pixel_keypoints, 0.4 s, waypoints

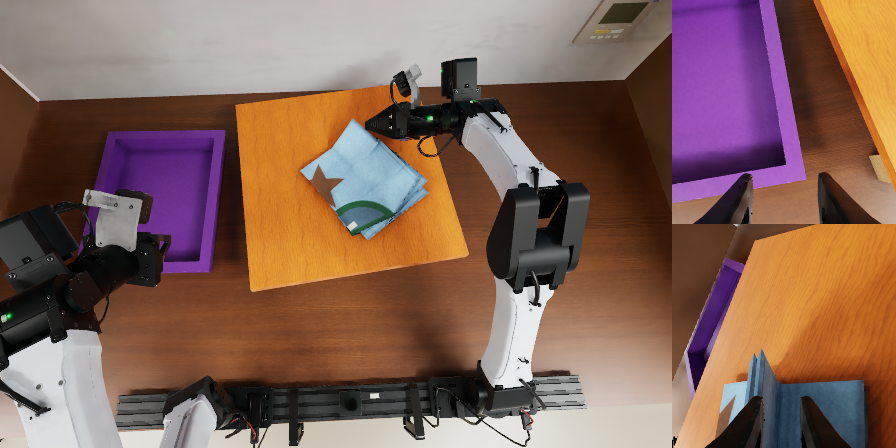R 76 -206 759, -89 -4 46, 46 -15 88, 20. L -291 26 586, 9 -30 95, 99 13 -6, 33. Camera 794, 0 -36 -93

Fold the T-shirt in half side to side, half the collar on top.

R592353513532360506541364522 L270571500338527500305521500
